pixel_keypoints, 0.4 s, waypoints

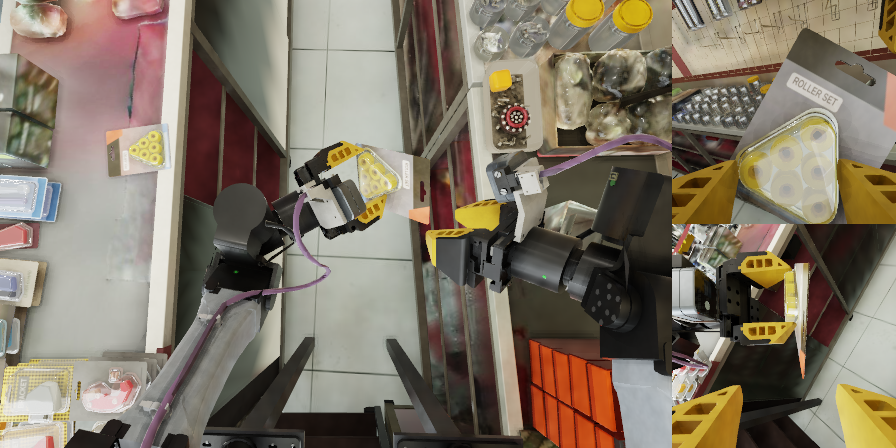R 136 3 459, -69 -29 66, 72 -42 56, 57. L 43 -65 525, 87 -47 15, 46 88 13, 61. Camera 697, -4 -13 -99

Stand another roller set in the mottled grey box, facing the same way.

R720560489592528482629482489 L454492493543463492520395494
